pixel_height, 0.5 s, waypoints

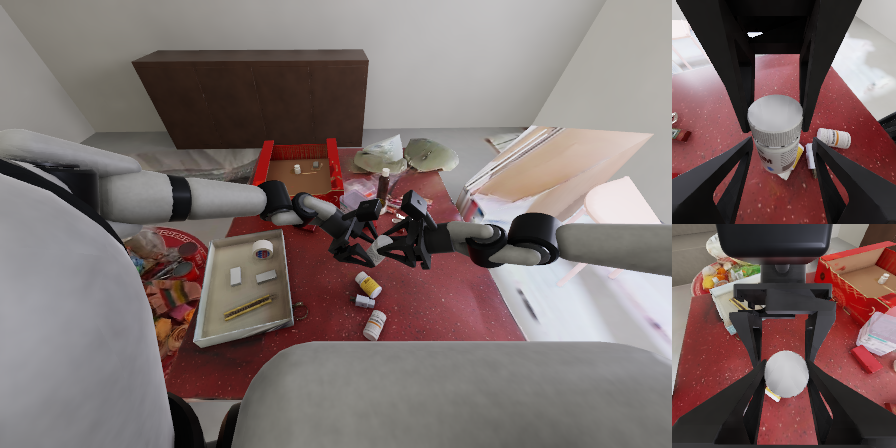R 105 399 325, -82 50 28, 32 1 95, 40. L 85 433 327, 77 57 -28, -34 0 -94, 62. Base. Camera 575, 0 72 69, 100 0 0

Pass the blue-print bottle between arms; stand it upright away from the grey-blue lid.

R422229155494502484460 L363258123488480532503 B500500500
